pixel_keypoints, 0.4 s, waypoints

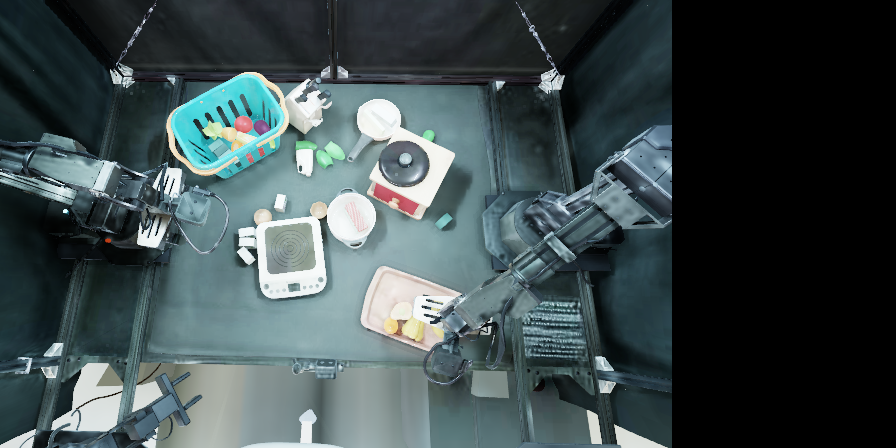R 233 199 816, 2 27 96, 97 22 -8, 55. L -298 -1 758, 26 31 91, 19 -94 27, 63. Camera 876, -1 -27 -96

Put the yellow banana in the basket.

R618629526587626522616637522 L315467501363471500351528500
